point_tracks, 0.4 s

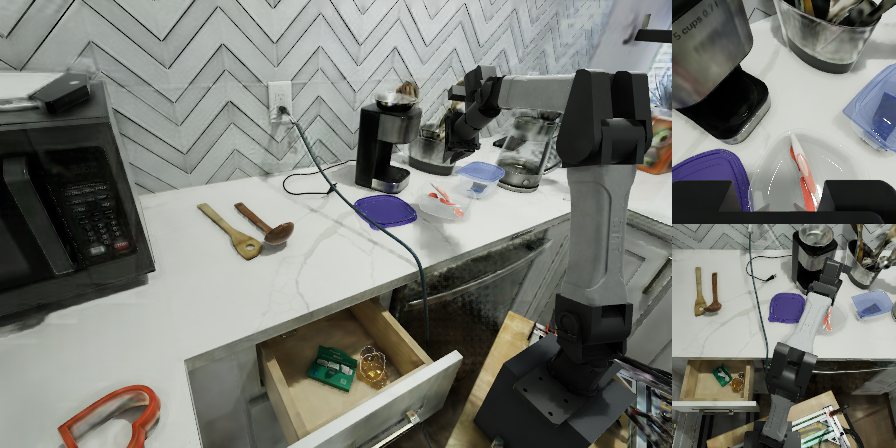R 307 -173 885, -13 21 97, 99 7 11, 19. Camera 474, 5 -84 -53
0: (472.1, 140.1, 0.769)
1: (441.8, 159.8, 0.883)
2: (455.5, 161.2, 0.887)

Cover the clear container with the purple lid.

0: (445.1, 147.4, 0.779)
1: (425.5, 171.8, 0.893)
2: (441.4, 176.5, 0.885)
